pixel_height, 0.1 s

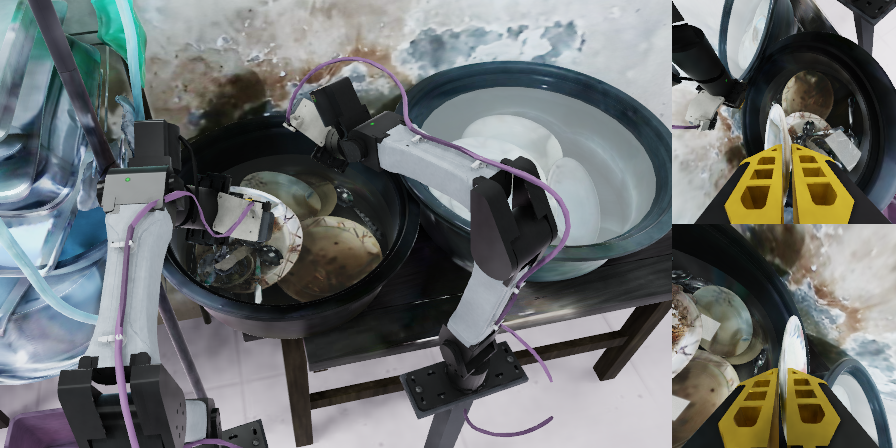R -8 707 820, -20 61 77, 51 -60 61, 4. L -132 649 582, 57 67 48, -17 66 -73, 4. Camera 945, 0 76 65, 100 0 0

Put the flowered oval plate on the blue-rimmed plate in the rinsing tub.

R372132266486529488496 L249214296500500500496
